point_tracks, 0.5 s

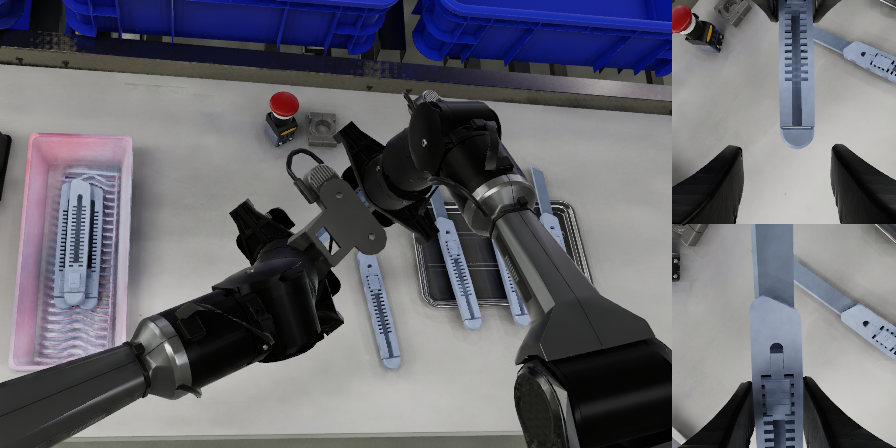R 28 -29 856, -35 17 92, 63 77 9, 23. L -43 28 782, 1 -15 99, 61 78 12, 47. Camera 875, 18 -44 -88
0: (408.0, 172.1, 0.745)
1: (349.0, 182.5, 0.854)
2: (373.3, 212.5, 0.858)
10: (284.9, 278.1, 0.663)
11: (313.8, 277.8, 0.786)
12: (272.6, 226.1, 0.778)

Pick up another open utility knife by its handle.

0: (410.7, 163.7, 0.734)
1: (355.9, 178.4, 0.844)
2: (366.9, 192.9, 0.846)
10: (289.6, 274.6, 0.650)
11: (321.8, 272.4, 0.772)
12: (280.1, 218.8, 0.764)
